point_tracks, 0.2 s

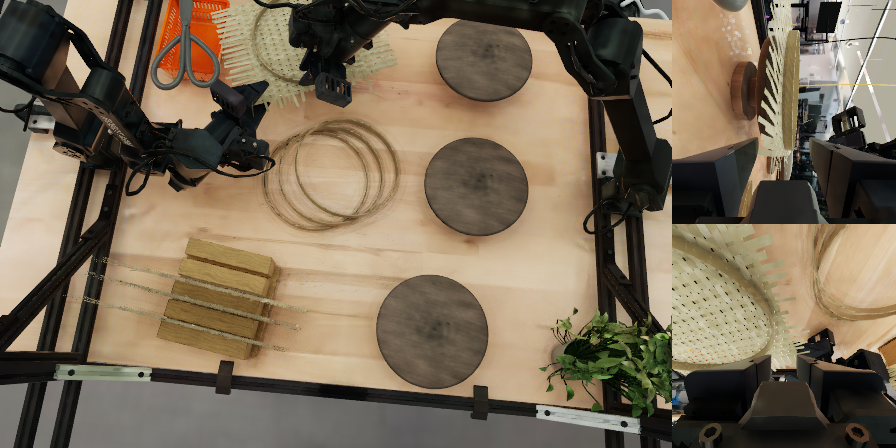R -49 -244 789, -59 27 76, 5 95 -31, 22. L -124 -217 820, 61 -72 33, 8 -36 -93, 45. Camera 829, 1 -25 -97
0: (351.4, 31.6, 0.699)
1: (305.5, 63.1, 0.796)
2: (306.3, 85.1, 0.783)
10: (213.6, 143.1, 0.781)
11: (261.4, 83.8, 0.790)
12: (263.6, 106.8, 0.850)

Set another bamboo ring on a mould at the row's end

0: (348.7, 52.3, 0.691)
1: (307.6, 81.5, 0.794)
2: (305.8, 103.5, 0.780)
10: (211.8, 158.8, 0.771)
11: (260.0, 98.3, 0.780)
12: (262.6, 120.8, 0.841)
